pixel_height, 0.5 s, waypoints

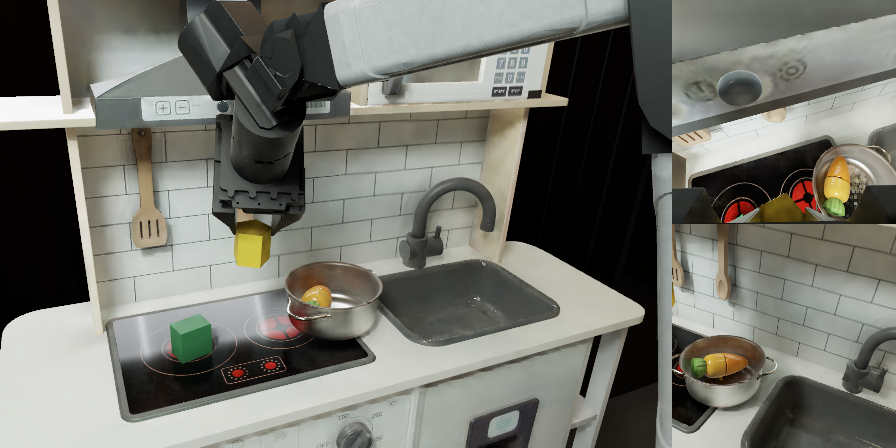R -78 244 568, -17 63 75, 98 7 17, 36. Camera 394, 2 38 92, 100 -5 0

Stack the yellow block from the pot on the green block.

R200257123497477495464
